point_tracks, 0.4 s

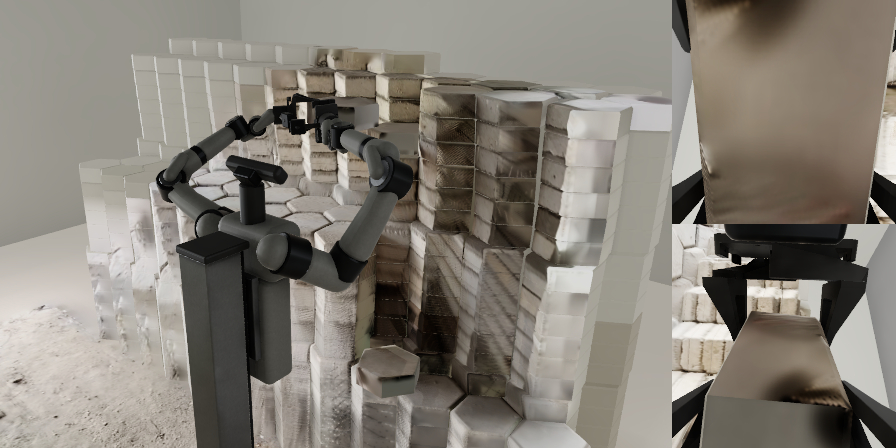R -47 -319 1848, -27 -32 91, -8 -93 -35, 75. L -60 -346 1921, 100 -7 5, 5 93 36, 74. Base. Camera 1740, 0 -94 -34
0: (330.6, 124.6, 1.738)
1: (321.7, 133.2, 1.864)
2: (318.8, 101.7, 1.831)
10: (278.2, 115.2, 1.915)
11: (317.6, 127.7, 1.938)
12: (315.8, 97.6, 1.904)
base: (0.000, 0.000, 0.000)

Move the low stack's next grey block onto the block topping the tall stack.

0: (331.5, 125.4, 1.747)
1: (321.7, 127.4, 1.865)
2: (320.3, 110.1, 1.847)
10: (276.5, 114.8, 1.920)
11: (315.5, 120.2, 1.936)
12: (314.3, 103.8, 1.917)
